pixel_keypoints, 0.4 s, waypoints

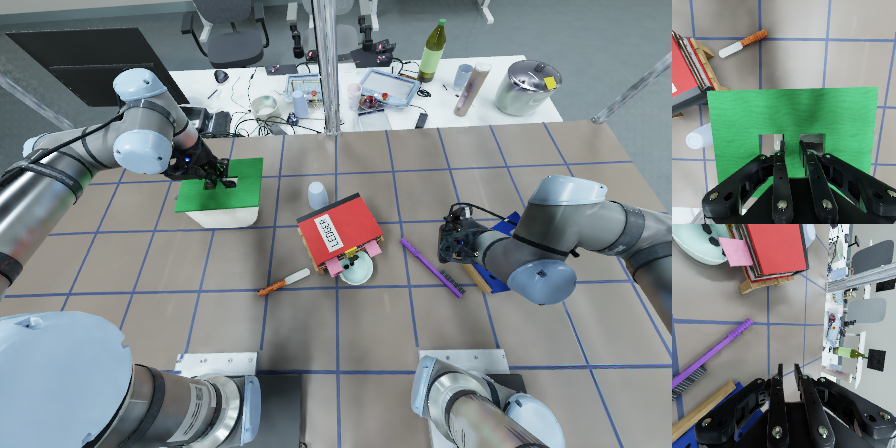R 315 -3 647, -1 -30 95, -7 -95 -30, 21. L -359 -131 714, 5 42 91, -100 8 2, 24. Camera 810, -5 -42 -91

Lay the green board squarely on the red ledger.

R635522501611511503612486498 L427415521437452517443450519
